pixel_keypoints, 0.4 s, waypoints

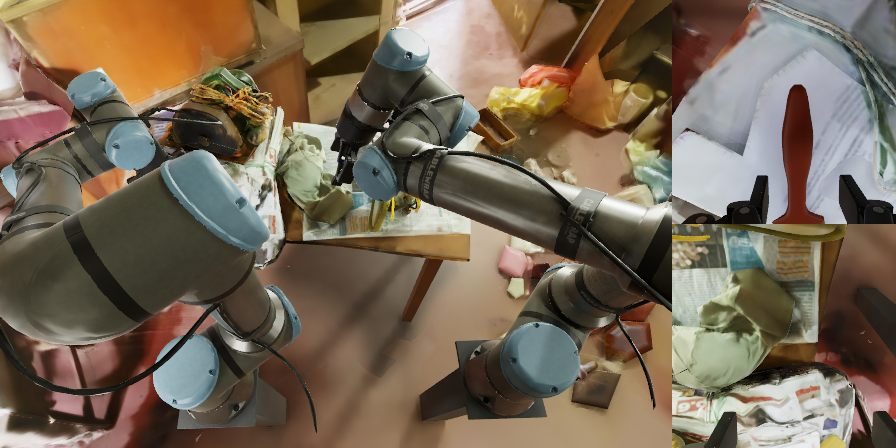R -2 -122 849, -33 47 82, 3 87 -49, 87. L -385 -82 956, 14 48 87, 81 -56 18, 51. Camera 931, -2 -49 -87

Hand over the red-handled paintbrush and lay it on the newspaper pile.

R519360500498384502500448498 L275374333320417359292438355
